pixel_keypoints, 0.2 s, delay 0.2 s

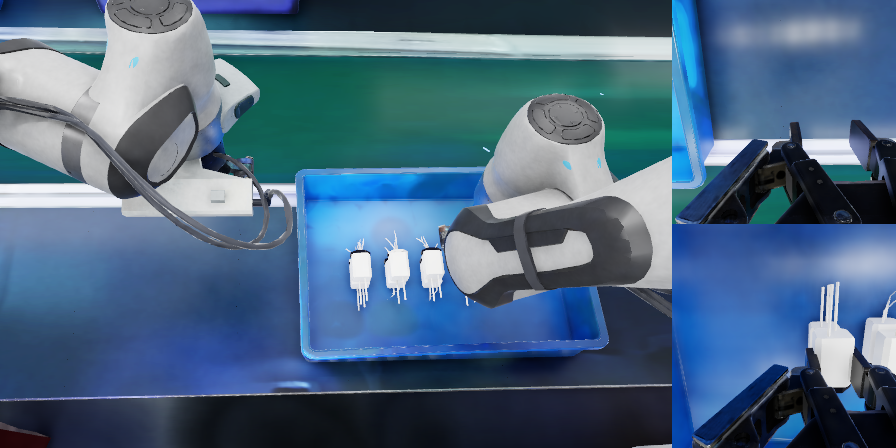R 201 51 876, -4 44 90, -100 3 -6, 27. L -174 -27 809, -6 45 89, -100 2 -8, 42. Camera 857, 5 -45 -89

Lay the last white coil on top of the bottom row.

R658497519640552515628553517 L357396500349471500392469500
